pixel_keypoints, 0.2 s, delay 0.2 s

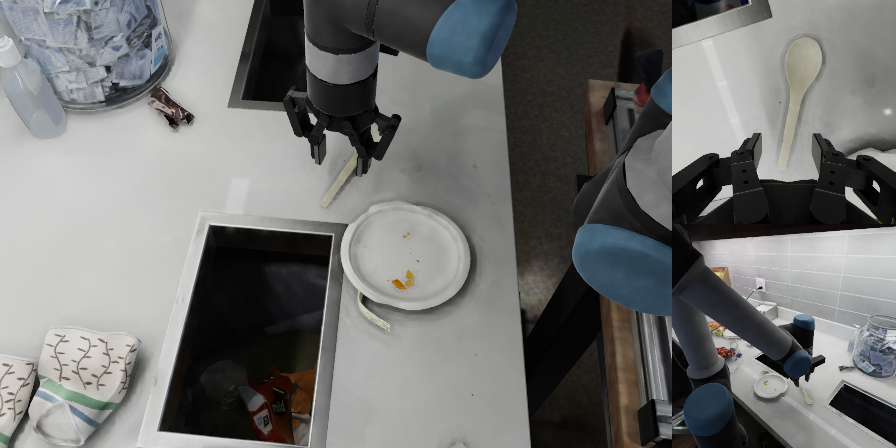R 6 -83 790, 0 56 83, 93 30 -20, 46. Camera 652, 0 -56 -83

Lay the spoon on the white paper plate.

R520278519494370521542401512
